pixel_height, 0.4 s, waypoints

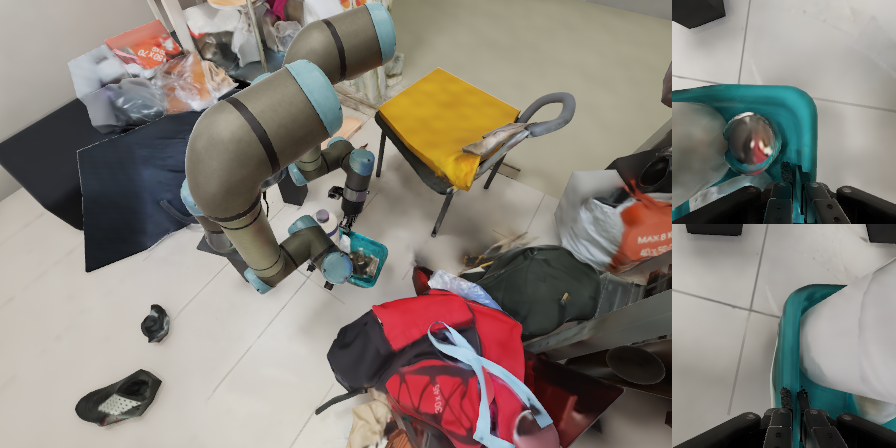R -48 969 402, -5 93 37, 44 -31 84, 7. L -9 972 552, -17 95 -26, 44 31 85, 7. Camera 1157, -4 86 52, 100 5 0

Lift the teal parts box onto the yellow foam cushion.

R348237332500486500494 L353196329500486500493
